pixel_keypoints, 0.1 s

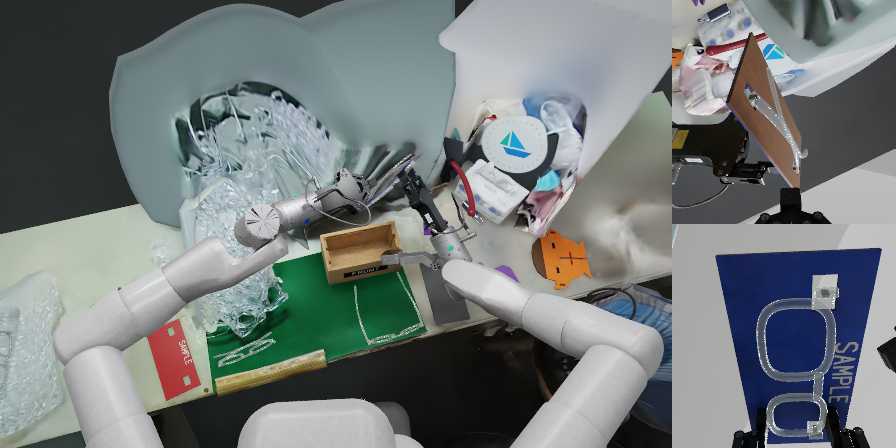R 150 -99 985, -51 -86 1, -42 24 -88, 46. L 68 -80 939, 80 -33 49, -40 -91 5, 0. Camera 1133, -1 -44 -90

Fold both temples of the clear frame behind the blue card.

R599502503573427485570428525 L485467500
